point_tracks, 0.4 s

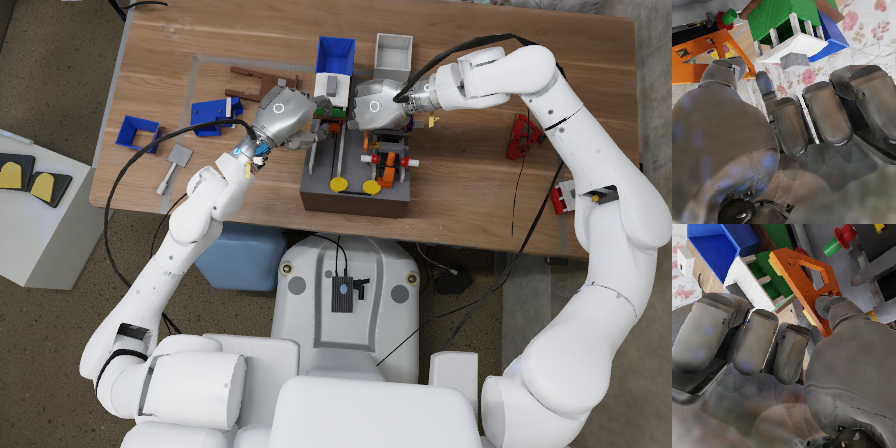R 68 -218 881, -3 -22 97, 98 16 7, 2, tips -53 -155 230, -53 -165 232, -29 -143 139, -8 -144 134, 11 -149 126. L -18 -216 847, 43 -17 89, 14 -96 -25, 14, tips -61 154 218, -59 176 219, -33 153 124, -12 156 120, 8 161 112. Camera 1037, 0 -20 -98
0: (374.6, 121.4, 0.764)
1: (362.7, 121.5, 0.881)
2: (372.8, 123.4, 0.882)
3: (-0.053, -0.155, 0.230)
4: (-0.053, -0.165, 0.232)
5: (-0.029, -0.143, 0.139)
6: (-0.008, -0.144, 0.134)
7: (0.011, -0.149, 0.126)
10: (297.8, 115.8, 0.741)
11: (328.4, 110.9, 0.843)
12: (326.2, 127.7, 0.852)
13: (-0.061, 0.154, 0.218)
14: (-0.059, 0.176, 0.219)
15: (-0.033, 0.153, 0.124)
16: (-0.012, 0.156, 0.120)
17: (0.008, 0.161, 0.112)

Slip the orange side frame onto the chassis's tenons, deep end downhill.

0: (374.8, 124.1, 0.770)
1: (364.0, 123.5, 0.886)
2: (373.0, 125.1, 0.887)
4: (-0.053, -0.166, 0.232)
10: (302.0, 110.7, 0.749)
11: (331.3, 105.8, 0.851)
12: (329.1, 123.5, 0.860)
13: (-0.060, 0.155, 0.218)
14: (-0.059, 0.175, 0.218)
